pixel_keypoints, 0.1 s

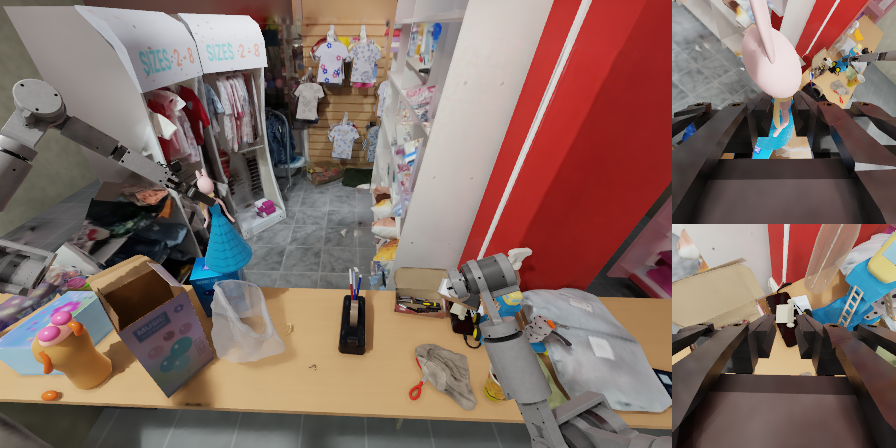R 373 230 817, 41 34 85, 82 29 -50, 23. L -354 -66 752, 65 45 61, 59 21 -78, 20. Base. Camera 814, 0 -81 -58

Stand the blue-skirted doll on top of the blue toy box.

R623608500615609503633620497 L306431495355468509353467488 B500500502
